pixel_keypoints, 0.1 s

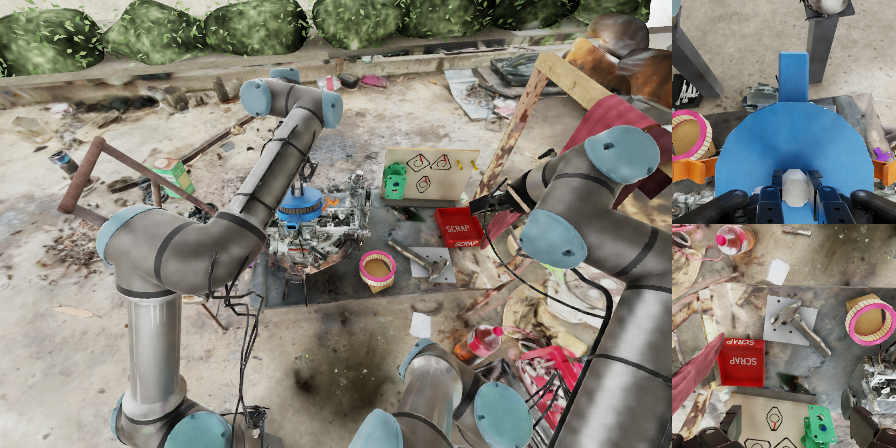R 360 -32 672, -3 19 98, -99 10 -5, 88. L -114 -101 869, 4 88 47, -100 0 8, 23. Camera 924, -2 -63 -77

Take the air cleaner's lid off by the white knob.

L458382492458442491465442493
